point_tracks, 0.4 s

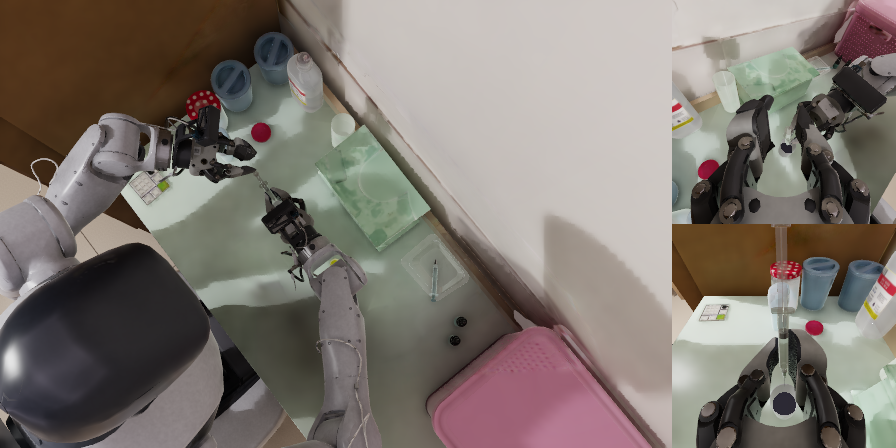R -140 -65 1340, -60 -75 26, 79 -61 7, 9. L -166 -119 1221, 96 10 27, -1 94 -33, 21. Camera 1471, 0 -16 -99
0: (303.4, 236.2, 1.308)
1: (264.6, 197.6, 1.339)
2: (275.4, 189.3, 1.341)
10: (186.8, 154.6, 1.190)
11: (249.6, 172.4, 1.215)
12: (250.7, 153.0, 1.228)

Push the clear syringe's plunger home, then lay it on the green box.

0: (303.4, 236.2, 1.308)
1: (266.2, 196.3, 1.339)
2: (273.7, 190.6, 1.340)
10: (190.9, 158.4, 1.195)
11: (253.2, 176.6, 1.217)
12: (254.7, 157.6, 1.231)
